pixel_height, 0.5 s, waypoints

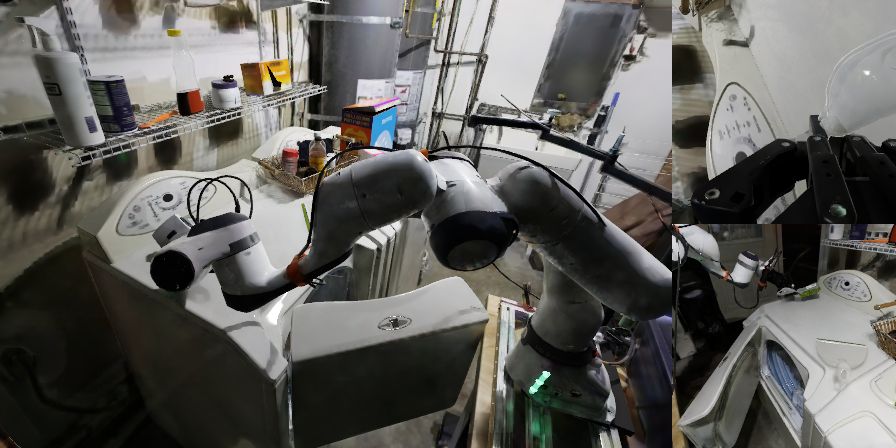R -289 502 713, -14 45 88, 3 89 -45, 10. Camera 601, 3 52 86, 100 -6 0

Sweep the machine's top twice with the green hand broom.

R208257088523474462490
